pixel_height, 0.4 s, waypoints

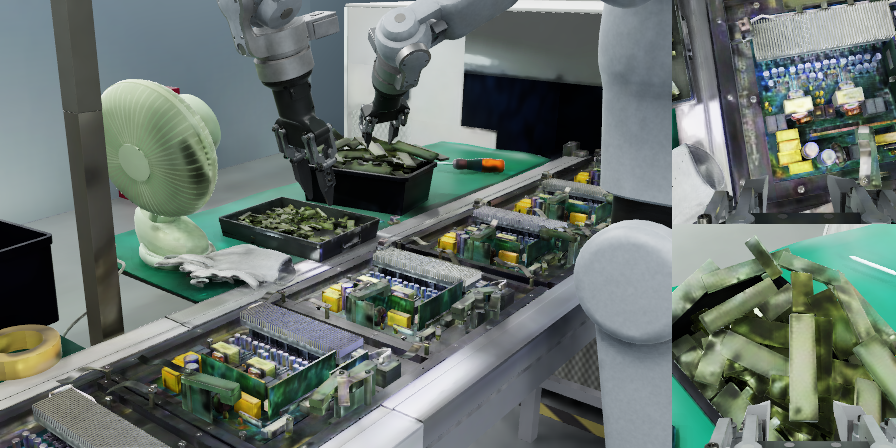R 85 309 1490, -8 75 66, 95 -14 27, 44. L -24 287 1021, 22 96 18, 64 0 -77, 43. Camera 449, 0 31 95, 100 0 0

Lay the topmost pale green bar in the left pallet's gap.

R378148124501500500496 L320195161500500500501
